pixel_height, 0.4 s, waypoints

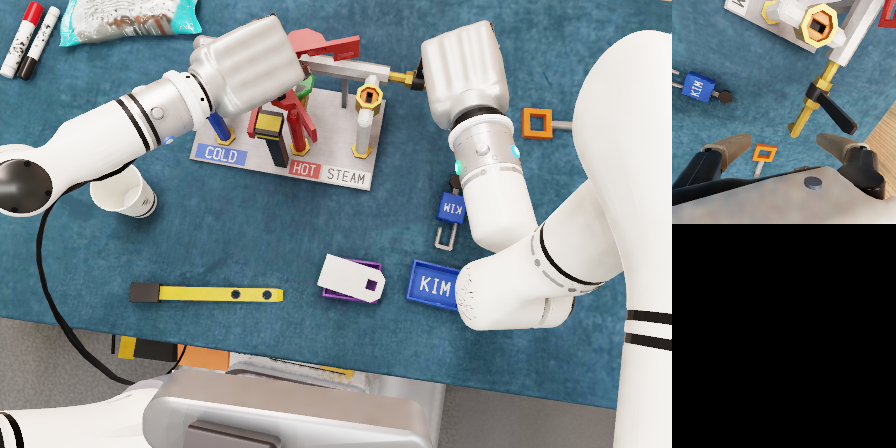R 136 556 301, 9 97 23, -25 -20 95, 57, tips -3 60 127, -3 136 134, -9 86 77, -27 85 72, -46 91 69. L -81 563 310, 6 94 34, 88 -21 42, 11, tips -2 78 132, 0 115 139, 10 86 85, 28 87 81, 46 93 78. Camera 755, -1 97 22, 100 1 0

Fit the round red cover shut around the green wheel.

R447090199500500500507t500501500i500499500 L281082192500510500489t500500500i500500500
